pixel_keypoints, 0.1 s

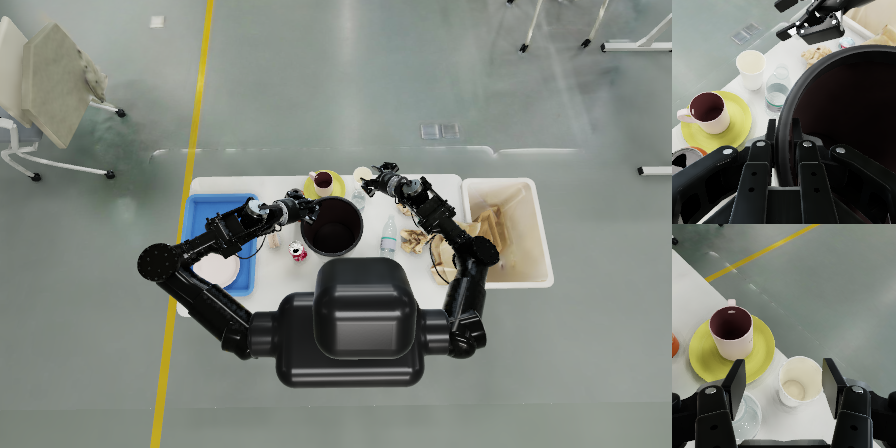R 115 -177 1197, -47 -36 81, 70 -71 9, 57. L -62 -63 1069, 60 -21 77, 66 68 -33, 15. Camera 1375, 0 -29 -96

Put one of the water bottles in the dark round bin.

R548440487524443493536424496 L465492550491486548487480543
